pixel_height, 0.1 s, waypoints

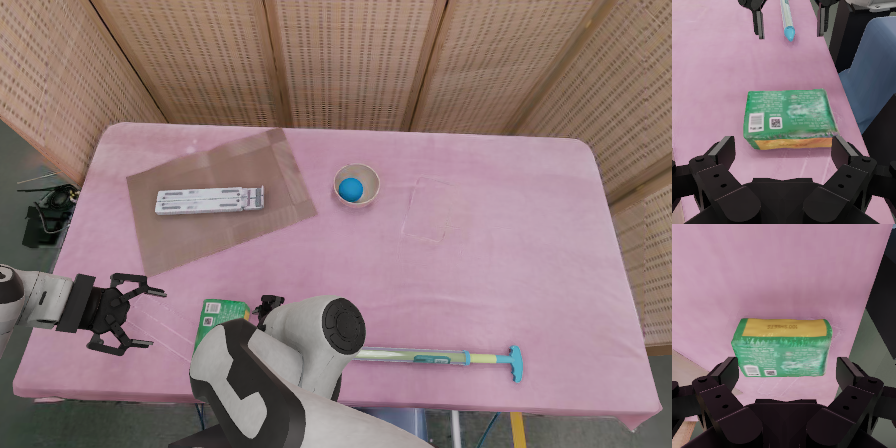R -155 745 73, -52 85 4, -9 -1 -100, 85. L -348 734 106, 75 66 -7, -12 3 -99, 85. Camera 869, 1 92 39, 100 -1 0

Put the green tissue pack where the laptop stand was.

R258340127499500499499 L155324138497498500500
